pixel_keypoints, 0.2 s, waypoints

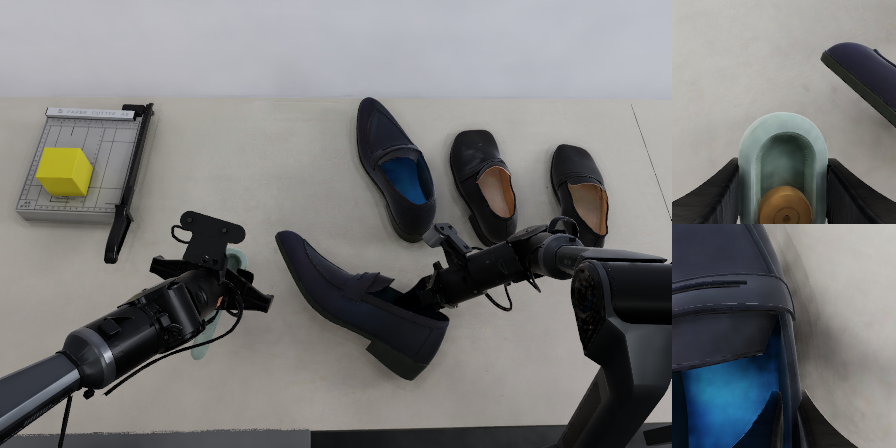R 108 127 856, -81 39 44, 47 -2 88, 6. L -156 69 769, 9 -11 99, 94 33 -5, 42. Camera 859, 4 -47 -88

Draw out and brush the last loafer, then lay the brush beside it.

R635579500565619503569616497 L339621485383590487370584486
